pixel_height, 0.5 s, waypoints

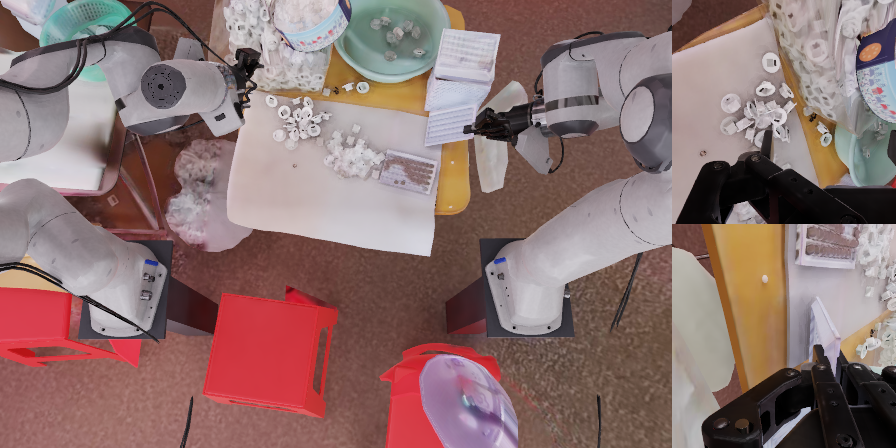R 317 1167 572, -74 66 16, -65 -75 12, 8. L -183 1013 604, 26 82 50, 39 -57 73, 86. Camera 1251, 0 96 28, 100 0 0

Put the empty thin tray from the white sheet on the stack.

R473132106499500506492 L253085238500500500501
